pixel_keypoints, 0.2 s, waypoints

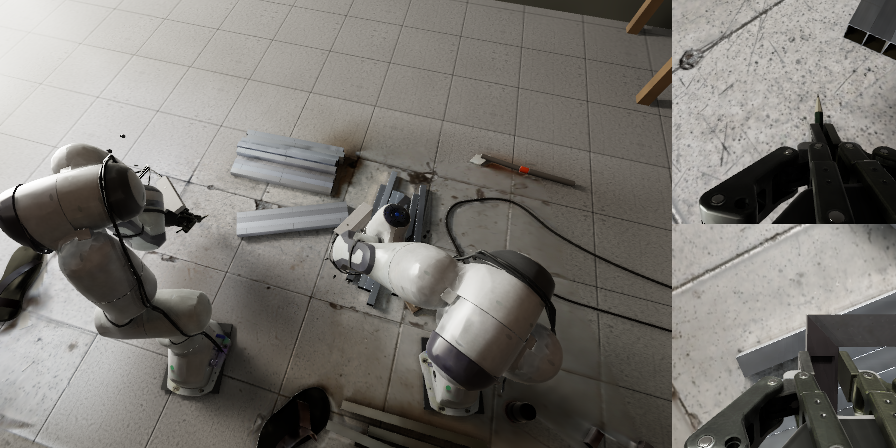R 86 97 1197, -19 35 92, 68 -63 38, 24. L -490 -18 1291, 45 7 89, 59 73 -35, 6. Camera 1180, 0 -48 -88

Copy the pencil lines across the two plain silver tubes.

R521516490511537495514529487 L332472484363481485361476482
